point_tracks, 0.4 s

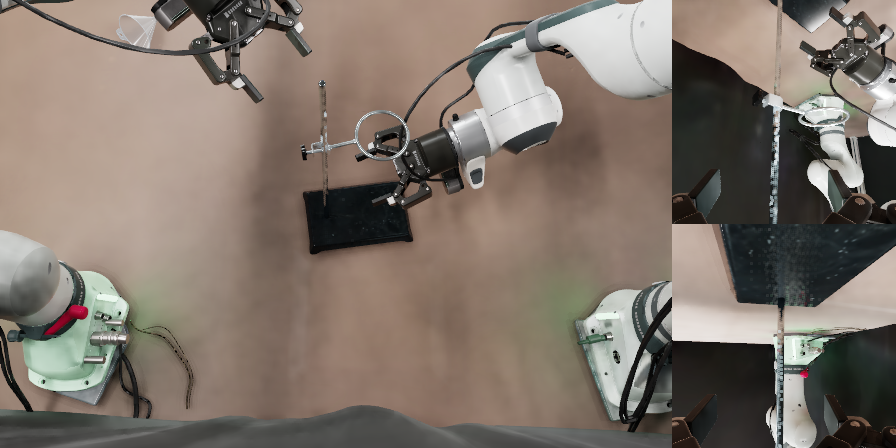R 52 -79 962, -92 36 14, 31 90 -30, 88. L -68 -193 693, 61 71 35, 67 -70 24, 88. Camera 1023, -1 -32 -95
0: (426.9, 156.2, 0.946)
1: (355.3, 155.4, 0.978)
2: (374.4, 207.2, 0.946)
10: (221.0, -0.9, 0.651)
11: (312.1, 51.4, 0.706)
12: (255.1, 103.8, 0.680)

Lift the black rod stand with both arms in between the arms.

0: (431.0, 154.4, 0.936)
1: (358.5, 155.5, 0.969)
2: (379.4, 207.5, 0.936)
10: (214.2, -4.0, 0.640)
11: (306.4, 49.4, 0.698)
12: (249.2, 102.5, 0.671)
